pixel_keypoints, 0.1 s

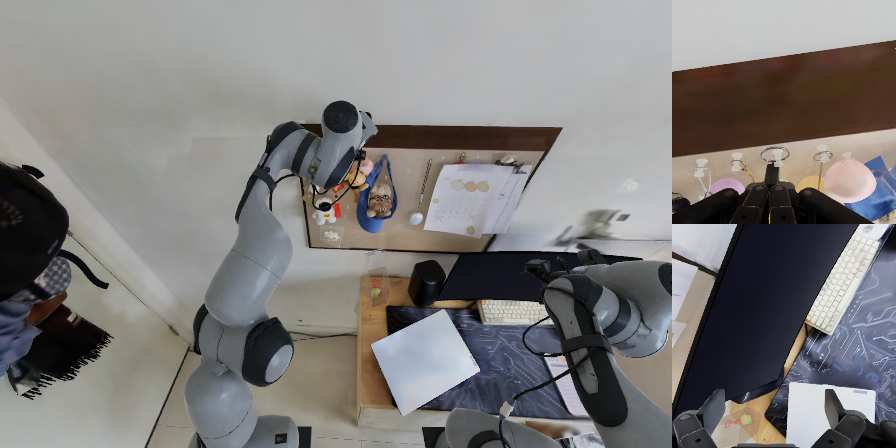R 582 188 787, 0 25 97, 42 88 -23, 90. L 31 -214 861, 6 -2 100, 98 17 -6, 0. Camera 1153, -2 -70 -71

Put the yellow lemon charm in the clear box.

R727593500682567501706622498 L508389486510404488507404487
